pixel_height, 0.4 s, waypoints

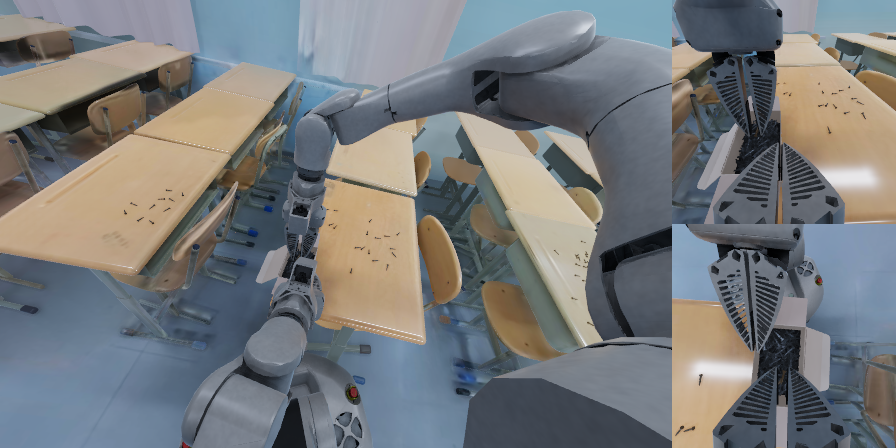R -12 553 400, -3 99 -17, -99 -1 11, 13. L 24 558 344, 14 60 79, 98 0 -18, 2. Base. Head -18 48. Camera 613, 12 72 69, 99 -16 0

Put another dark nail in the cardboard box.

R311250090506503498508 L310275056500500500498 B500500500 E500500
